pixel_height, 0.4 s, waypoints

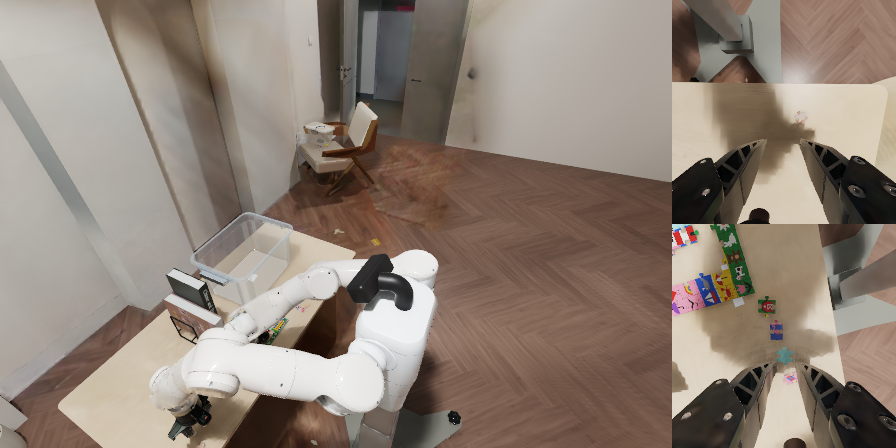R -304 1148 620, 0 100 0, 72 0 -69, 28. L -427 1097 404, 0 100 0, -45 0 -89, 39. Camera 1169, 0 61 79, 100 0 0

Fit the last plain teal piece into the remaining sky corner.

R255366015500500500501 L199424072500500500501
